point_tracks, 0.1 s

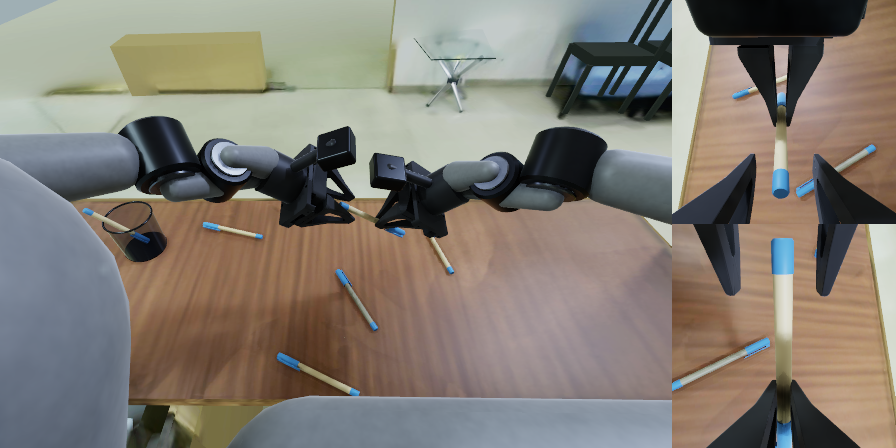R 74 -4 528, -64 37 67, 1 -87 49, 8. L 15 -25 489, 78 32 54, -2 87 -49, 36. Base. Camera 538, 0 -70 -72
0: (448.2, 187.8, 0.447)
1: (383.1, 228.9, 0.521)
2: (382.0, 213.7, 0.534)
10: (275.0, 174.7, 0.424)
11: (346.4, 223.8, 0.475)
12: (346.4, 191.8, 0.502)
base: (0.000, 0.000, 0.000)

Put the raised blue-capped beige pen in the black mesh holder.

0: (448.2, 187.8, 0.447)
1: (383.0, 226.7, 0.523)
2: (382.2, 215.8, 0.532)
10: (278.4, 175.6, 0.426)
11: (349.2, 224.6, 0.477)
12: (349.1, 192.3, 0.505)
base: (0.000, 0.000, 0.001)
